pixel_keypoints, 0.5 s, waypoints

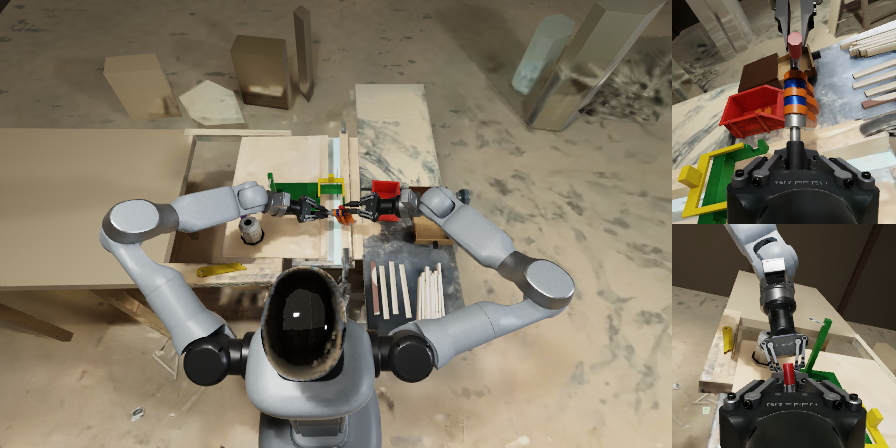R 25 -52 1161, -91 1 41, 12 -95 27, 13. L -30 -36 1270, 77 14 62, -5 99 -15, 20. Camera 1215, 2 -51 -86

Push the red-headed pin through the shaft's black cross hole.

R544476508509481509509473506 L463477500491489501492481499
